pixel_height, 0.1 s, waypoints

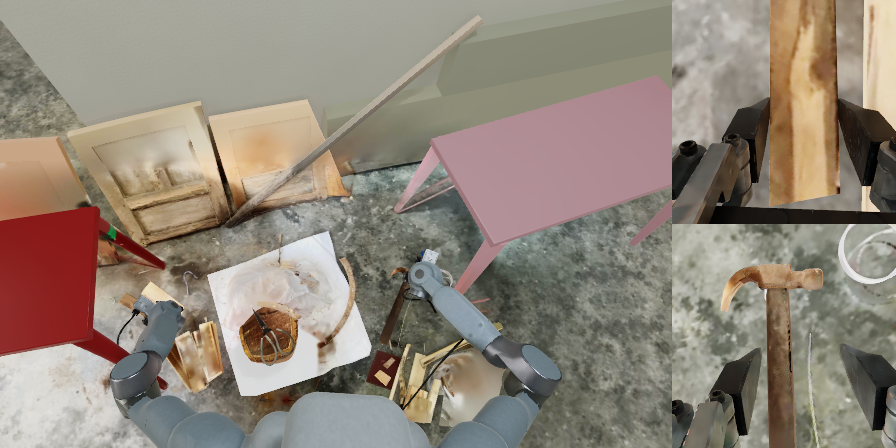R 304 1386 461, 11 96 27, 92 0 -39, 51. L -665 1526 383, -52 82 24, 46 3 89, 40. Camera 1544, 1 90 44, 100 -2 0

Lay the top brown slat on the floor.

R416282158500500500501 L150313016500500502486
